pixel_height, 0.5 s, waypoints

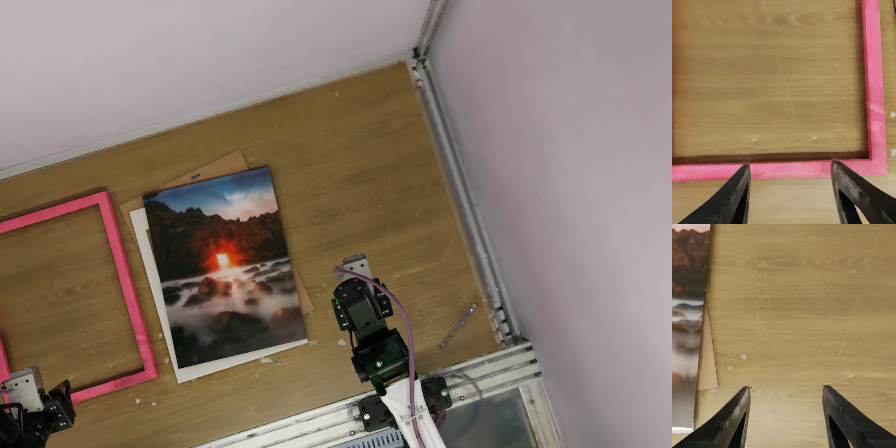R 38 1059 -33, -13 88 45, 96 -1 29, 35. L -543 1061 -234, -15 88 44, 95 1 30, 40. Camera 1233, 0 100 8, 100 0 0

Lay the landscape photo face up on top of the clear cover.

R355285174500500500501 L054391174501502500501
